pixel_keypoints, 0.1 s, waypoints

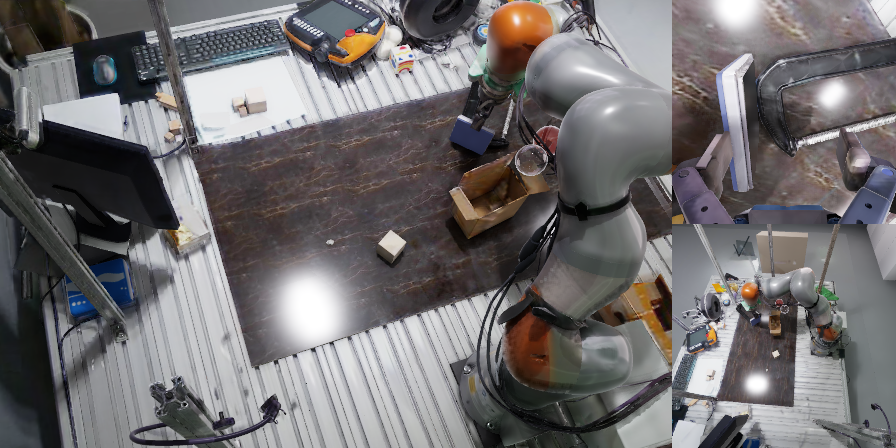R 386 -290 1539, 2 26 97, 48 -85 22, 79. Camera 1349, 7 -44 -89

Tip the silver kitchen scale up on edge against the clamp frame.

R657303503639357502653316502
